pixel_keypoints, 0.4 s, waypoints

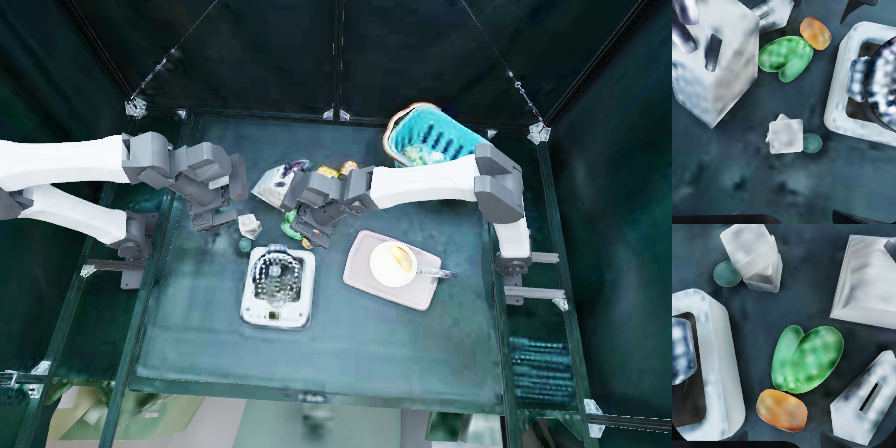R -40 25 963, -51 29 81, 31 -82 48, 62. L -278 -21 884, 31 32 89, 16 91 -39, 74. Camera 945, 2 -39 -92

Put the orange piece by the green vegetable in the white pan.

R501502533471544528483500531 L343455500379516499378457502
